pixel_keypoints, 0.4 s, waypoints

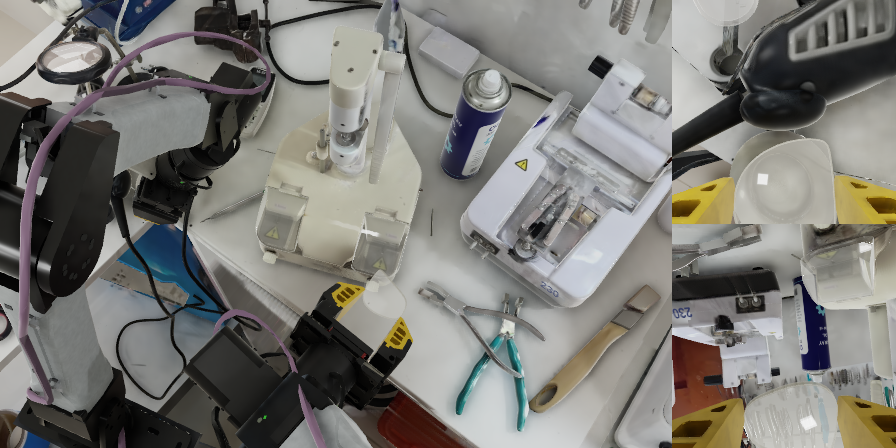R 43 94 701, 54 -52 67, -78 -60 17, 46. L -245 -48 877, -56 22 80, 16 -91 37, 50. Camera 831, 0 -38 -92

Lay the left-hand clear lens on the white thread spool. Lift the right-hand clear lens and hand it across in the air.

R477746499562659501517605499 L354411508327419506314483508
